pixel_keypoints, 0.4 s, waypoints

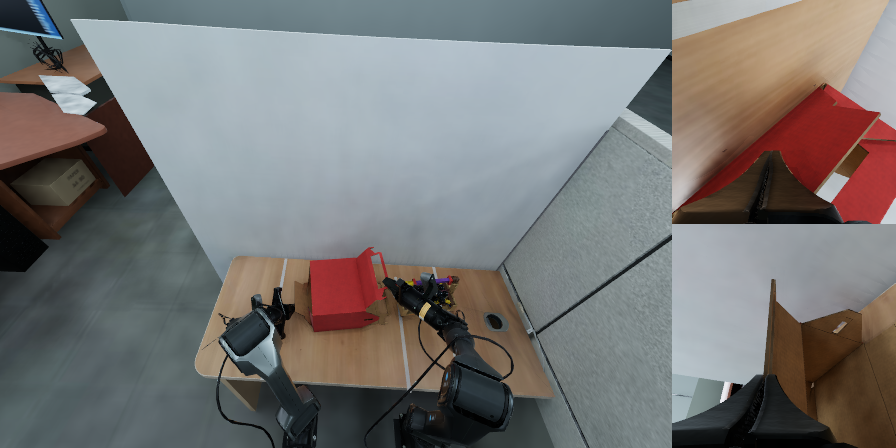R 161 179 845, -61 -41 67, 36 61 70, 2. L -141 282 938, 59 -7 80, -8 -100 -3, 0. Camera 924, 3 -69 -72

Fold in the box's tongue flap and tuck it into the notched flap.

R583622500551585504551588496 L437633489465609486466617487
